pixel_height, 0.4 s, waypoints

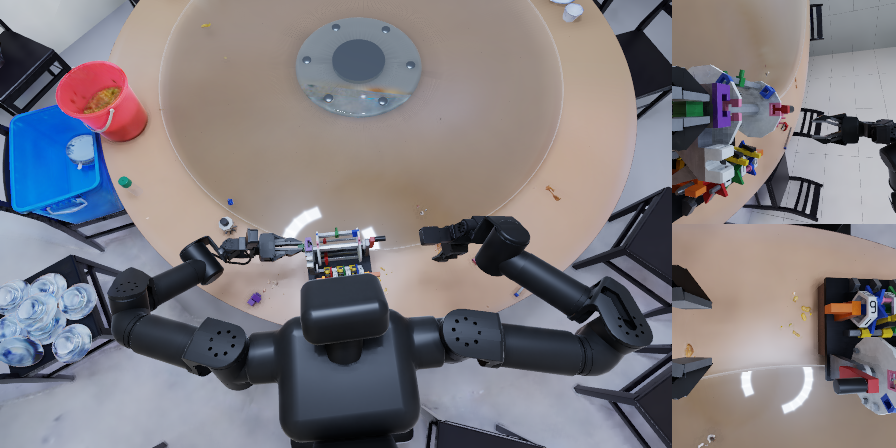R 292 1038 276, -26 97 -2, -9 -1 100, 43. L -144 1076 299, 96 26 9, 10 0 -100, 14. Camera 1258, -2 94 33, 100 2 0

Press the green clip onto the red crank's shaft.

R436250221500500500501 L298248173500500500486
